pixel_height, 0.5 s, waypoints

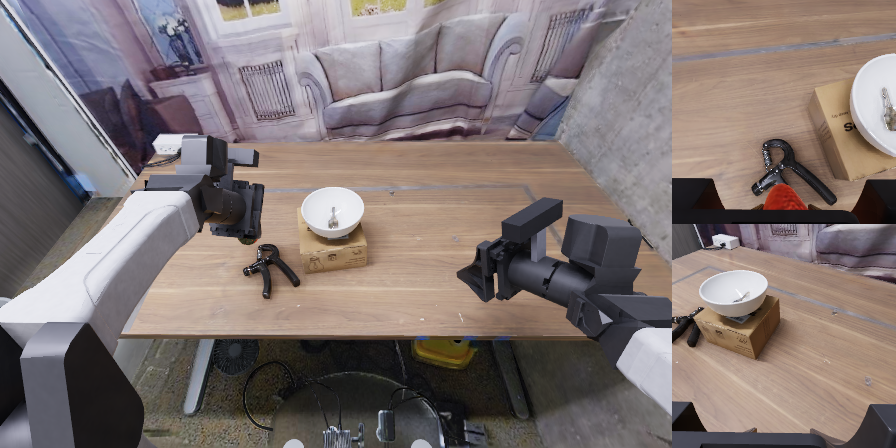R 235 470 324, -47 45 76, 85 1 53, 47. L -184 472 420, 10 75 66, 99 -1 -14, 36. Camera 645, -1 73 68, 100 2 0

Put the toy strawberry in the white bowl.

R472271176500500500499 L293204209502499500490
